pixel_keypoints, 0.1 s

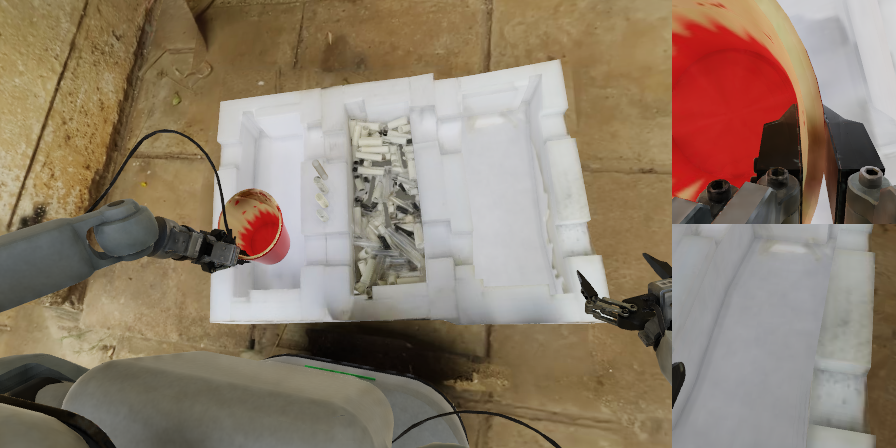R 447 63 647, -4 -62 79, 94 -29 -18, 101. L -202 81 911, 52 24 82, -22 97 -14, 9. Camera 1110, -21 -24 -95

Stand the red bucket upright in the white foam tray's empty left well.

L381545552418564547421552546
